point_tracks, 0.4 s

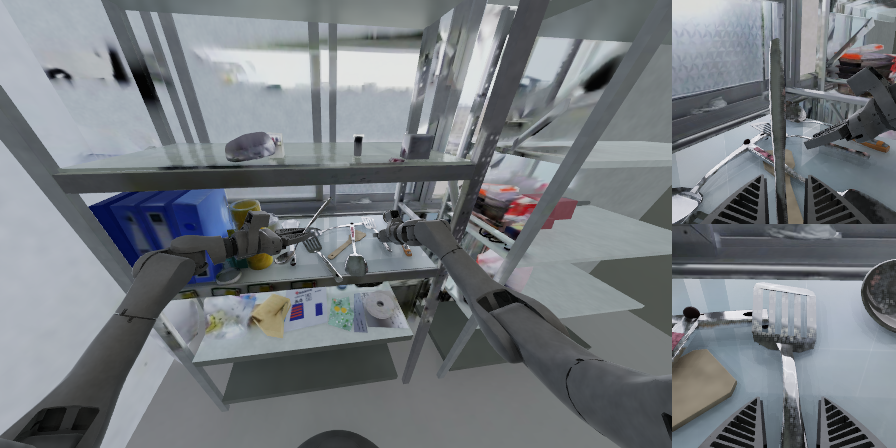R 214 54 941, -15 9 99, 98 -8 15, 39. L -115 33 687, 71 -12 70, 68 37 -63, 26. Base. Camera 541, 1 -87 -50
0: (388.8, 234.0, 0.823)
1: (373.0, 235.4, 0.937)
2: (384.2, 234.3, 0.946)
10: (273.8, 238.7, 0.603)
11: (308.3, 235.7, 0.672)
12: (300.9, 230.7, 0.702)
base: (0.000, 0.000, 0.000)

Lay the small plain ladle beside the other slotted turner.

0: (391.6, 227.9, 0.785)
1: (372.9, 230.2, 0.897)
2: (388.4, 228.8, 0.909)
10: (273.7, 238.7, 0.603)
11: (306.1, 234.2, 0.681)
12: (302.9, 232.0, 0.693)
